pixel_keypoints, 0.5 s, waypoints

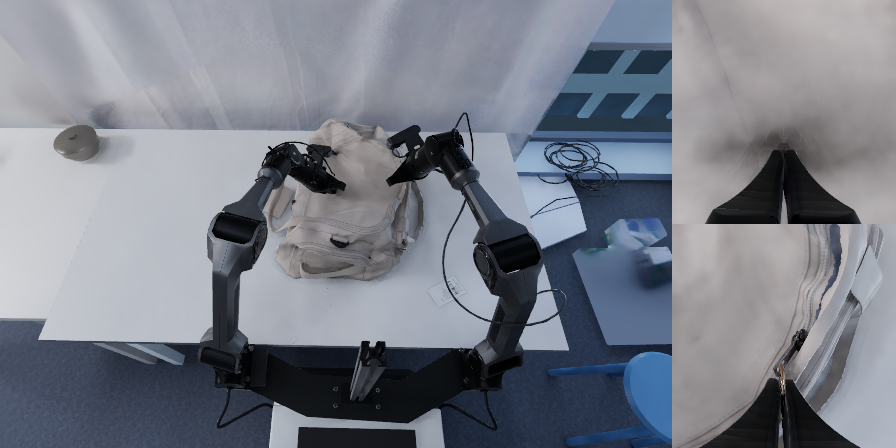R 186 -131 954, -16 13 98, 85 -48 20, 1. L -8 -97 1033, 52 28 81, 78 23 -59, 0. Camera 945, -1 -51 -86

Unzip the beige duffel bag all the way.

R587409490567432491570428490 L474431511500458509494456509
